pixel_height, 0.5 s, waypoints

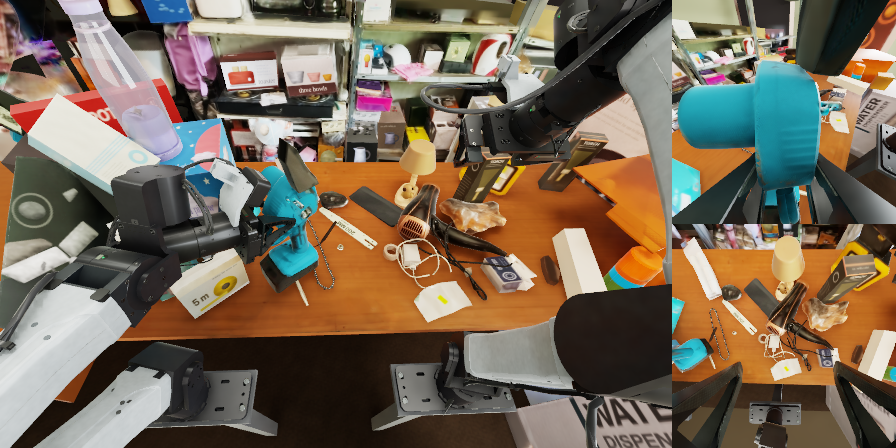R 257 254 363, -4 89 46, 100 1 7, 98. L -83 342 306, 74 31 59, 63 -2 -78, 36. Camera 573, 2 76 65, 100 -3 0

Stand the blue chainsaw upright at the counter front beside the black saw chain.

R460159298 L271225224500499500464
